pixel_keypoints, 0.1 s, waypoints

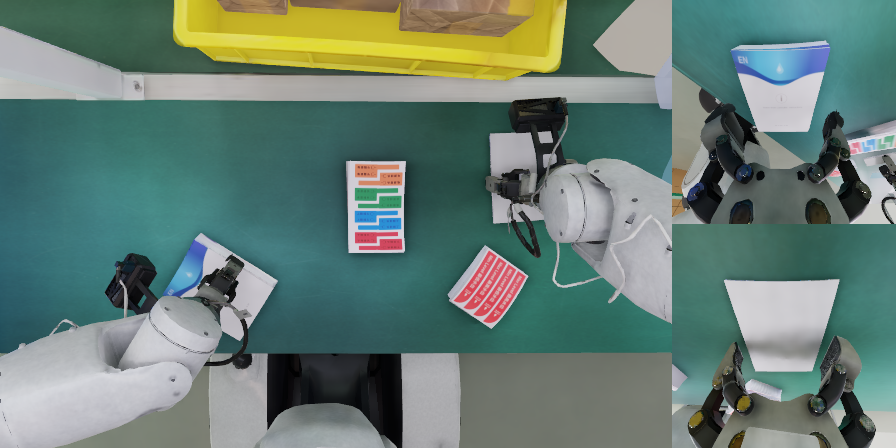R 290 -69 869, -1 -22 98, 100 -8 -1, 111. L -177 105 838, -1 -13 99, 53 -84 -10, 109. Camera 876, 0 13 -99

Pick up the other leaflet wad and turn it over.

R717451500658435499714429500 L359646488400557489357661489
